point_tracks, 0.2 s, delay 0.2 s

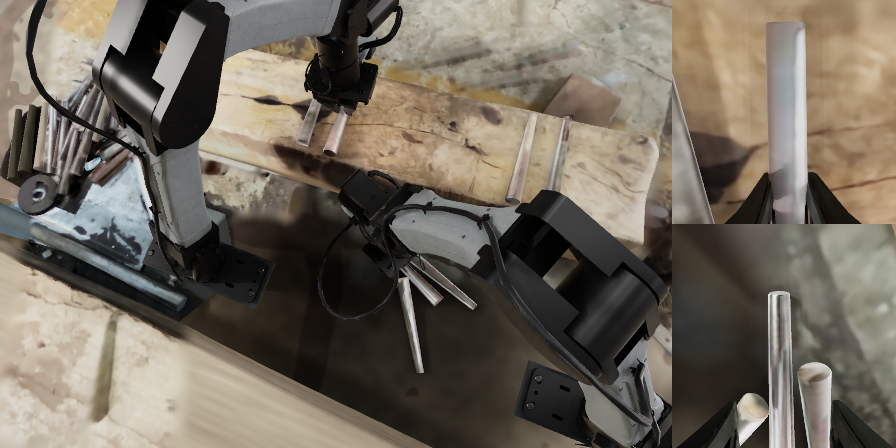R 108 49 800, 10 24 97, 73 -68 9, 46. L 14 -199 766, 8 29 95, 95 26 -16, 18. Camera 862, -10 -25 -96
0: (399.5, 237.4, 0.684)
1: (383.5, 264.1, 0.797)
2: (410.0, 238.8, 0.803)
10: (339.4, 62.6, 0.652)
11: (355.2, 109.6, 0.763)
12: (333.9, 104.7, 0.769)

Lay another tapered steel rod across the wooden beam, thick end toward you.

0: (396.0, 241.4, 0.723)
1: (380.2, 265.1, 0.837)
2: (405.6, 240.8, 0.843)
10: (340.4, 67.8, 0.664)
11: (361.6, 113.4, 0.774)
12: (330.7, 106.4, 0.784)
